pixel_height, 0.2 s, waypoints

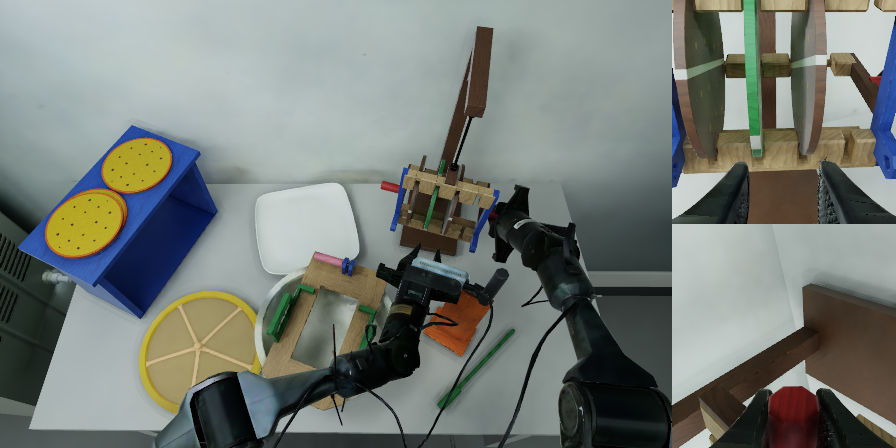R 301 756 471, -3 68 74, -22 71 -66, 17. L 148 726 369, 35 20 91, 93 1 -36, 27. Camera 944, -2 86 51, 100 2 0

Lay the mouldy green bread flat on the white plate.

R499214188499501500483 L425242225503496499501
